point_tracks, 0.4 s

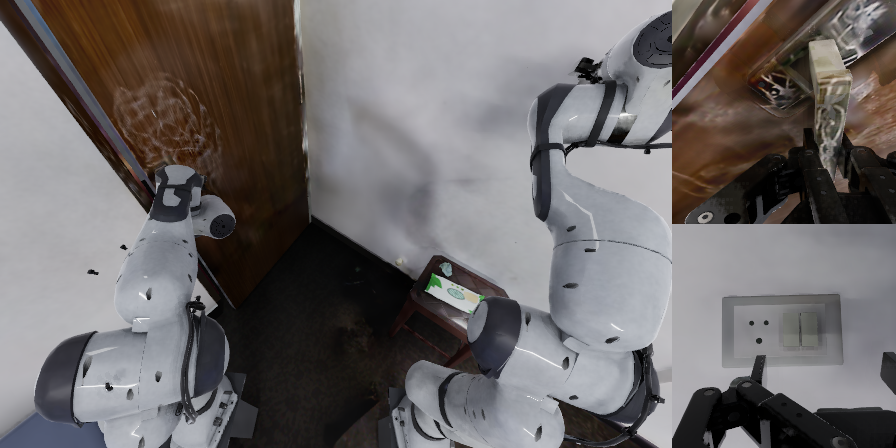R 616 -326 608, 55 -27 79, -79 -49 38, 87. L -501 -128 918, -61 -40 68, 38 -91 -19, 18. Camera 1074, 3 -64 -77
0: (621.0, 71.7, 0.513)
1: (633.5, 88.5, 0.587)
2: (578.6, 75.1, 0.628)
10: (200.4, 198.4, 0.836)
11: (192.8, 181.7, 0.914)
12: (189.7, 192.1, 0.921)

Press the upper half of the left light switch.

0: (621.0, 71.5, 0.513)
1: (633.6, 88.5, 0.587)
2: (578.4, 75.0, 0.628)
10: (184.5, 193.3, 0.851)
11: (180.1, 178.9, 0.934)
12: (178.4, 184.2, 0.938)
